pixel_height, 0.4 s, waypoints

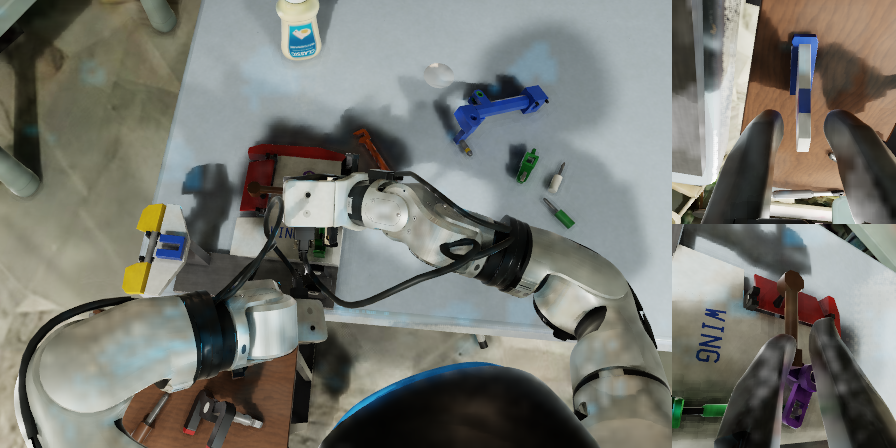R -44 588 262, -69 61 39, 5 -50 87, 17. L -116 643 88, -26 97 -5, 17 0 -99, 22. Camera 661, 0 94 35, 100 0 0

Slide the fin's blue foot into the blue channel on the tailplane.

R301193072500500500499 L239347000500500500499
